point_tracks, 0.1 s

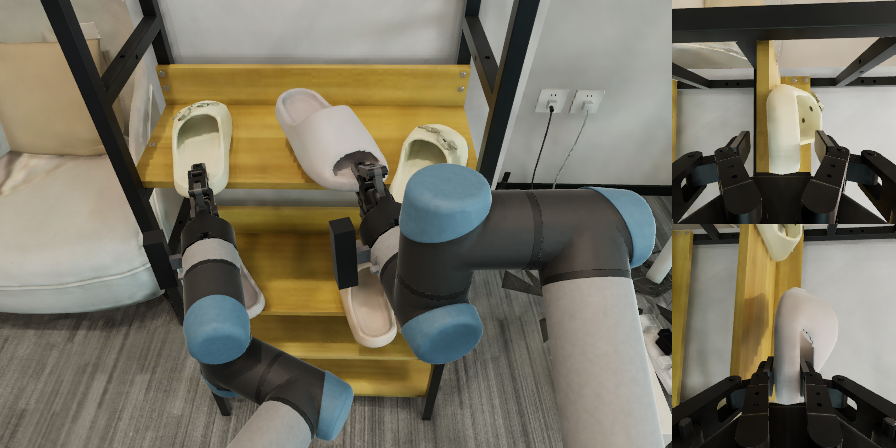R 37 -63 723, -25 -60 76, -7 -77 -63, 21. L -211 -57 805, -25 -67 71, -2 -72 -69, 61. Camera 1401, -1 -69 -72
0: (389.4, 231.1, 0.632)
1: (362.2, 191.5, 0.736)
2: (361.2, 167.6, 0.710)
10: (208.5, 240.0, 0.720)
11: (198.1, 167.5, 0.777)
12: (208.3, 207.2, 0.833)

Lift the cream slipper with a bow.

0: (389.7, 231.0, 0.632)
1: (362.1, 185.5, 0.729)
2: (361.6, 173.9, 0.717)
10: (207.9, 237.8, 0.724)
11: (200.4, 176.3, 0.794)
12: (205.4, 196.5, 0.823)
